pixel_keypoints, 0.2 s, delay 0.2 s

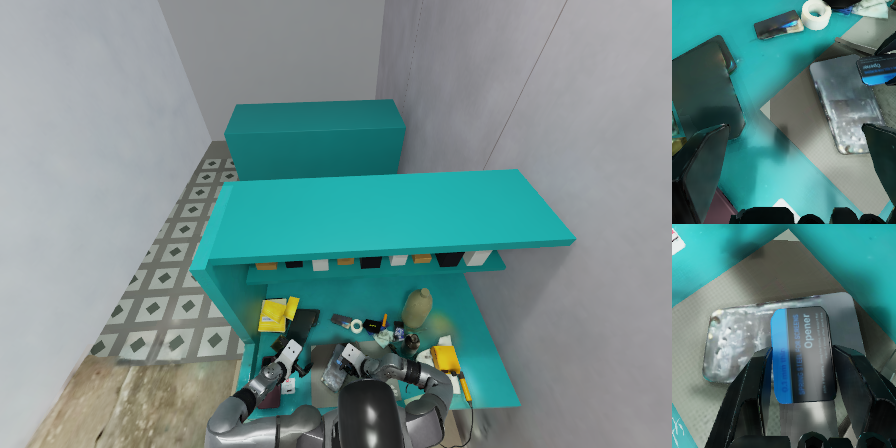R 39 496 970, -54 26 80, 54 -61 57, 36. L -115 447 917, 49 5 87, 75 48 -45, 81. Camera 1131, -1 -67 -74

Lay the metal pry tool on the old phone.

R529704530506717515509698511 L443718500478714497455680502
